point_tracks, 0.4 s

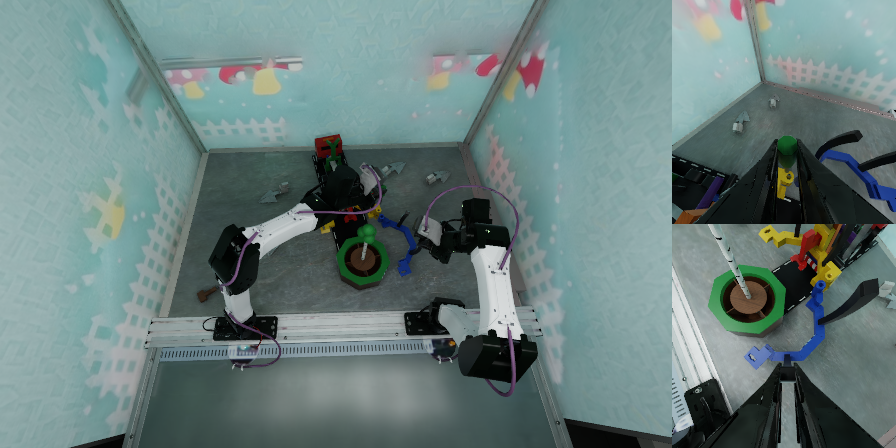R 255 57 842, -47 9 88, 43 -84 32, 12. L 140 -106 870, 82 -24 51, 49 76 -43, 18. Camera 953, -1 -48 -88
0: (456.1, 241.8, 0.737)
1: (420.2, 248.0, 0.837)
2: (423.8, 238.7, 0.847)
10: (350.6, 197.0, 0.808)
11: (385.2, 193.8, 0.861)
12: (378.4, 185.1, 0.878)

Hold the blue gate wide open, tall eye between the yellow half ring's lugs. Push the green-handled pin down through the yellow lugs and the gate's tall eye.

0: (455.1, 241.7, 0.739)
1: (419.9, 246.5, 0.840)
2: (422.1, 240.7, 0.847)
10: (350.6, 197.0, 0.808)
11: (383.6, 191.8, 0.865)
12: (380.0, 187.1, 0.874)
